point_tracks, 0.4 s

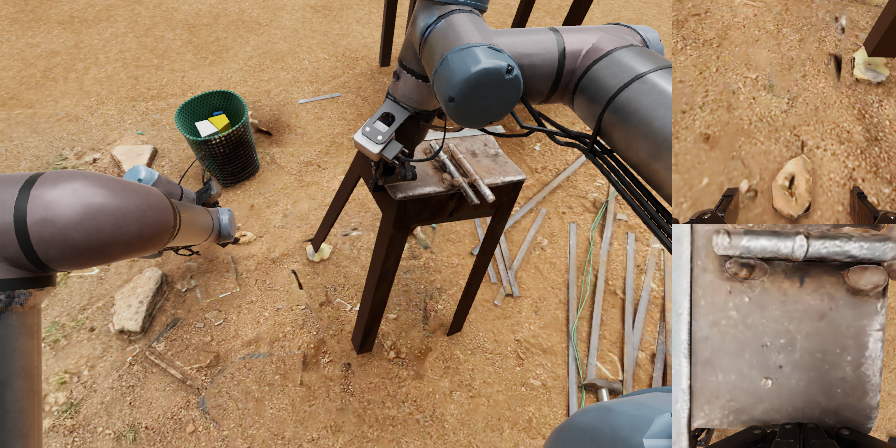R 70 -65 670, -22 63 74, 33 76 -55, 1. L -285 15 1105, 46 35 82, 39 75 -54, 87. Camera 961, 0 -58 -81
0: (401.8, 126.7, 0.581)
1: (375.1, 180.7, 0.675)
2: (379.9, 189.4, 0.664)
10: (201.2, 213.5, 1.007)
11: (238.0, 244.6, 1.076)
12: (228.3, 215.3, 1.134)

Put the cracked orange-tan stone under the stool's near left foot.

0: (401.9, 126.7, 0.581)
1: (375.2, 180.7, 0.675)
2: (379.9, 189.3, 0.664)
10: (202.1, 218.6, 1.027)
11: (241.0, 243.5, 1.095)
12: (234.7, 219.7, 1.142)
